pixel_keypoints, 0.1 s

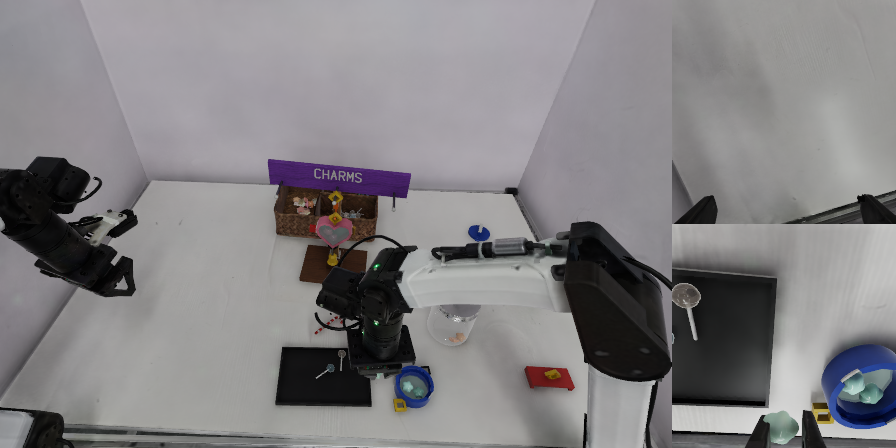R 72 258 663, 2 76 65, 100 -7 5, 16. L -390 98 647, 7 56 83, 94 25 -25, 84. Camera 691, 2 -74 -67

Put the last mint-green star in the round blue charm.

R568653500552715498568711503 L226532500298600499248572501
